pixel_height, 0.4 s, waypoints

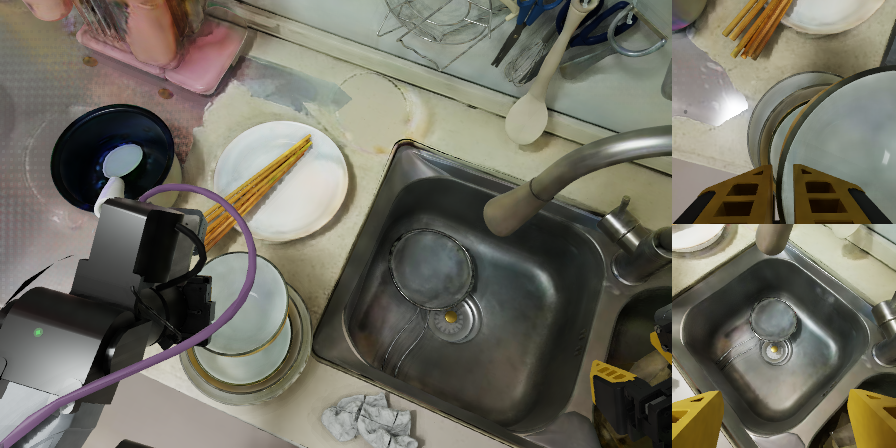R 303 585 79, -29 70 65, 92 0 40, 63. L -159 624 147, 8 93 35, 99 -5 -10, 7. Camera 809, 1 94 35, 100 -1 0

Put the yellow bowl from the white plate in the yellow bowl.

R632356225501500500501 L183316175502497499493
